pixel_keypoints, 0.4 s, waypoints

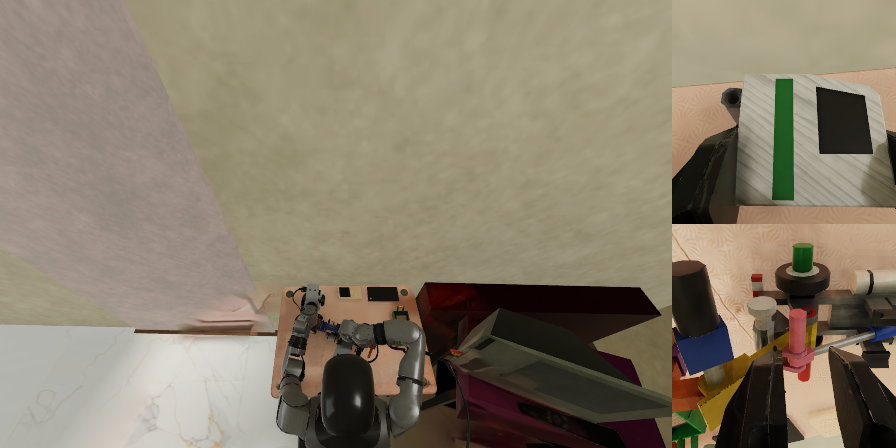R 49 431 978, 5 55 83, -91 -32 26, 21. L -91 306 1135, 5 -22 97, 100 7 -3, 61. Camera 1145, 2 -64 -77

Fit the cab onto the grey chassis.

R513663500519677498507668501 L444636448464615442456609450
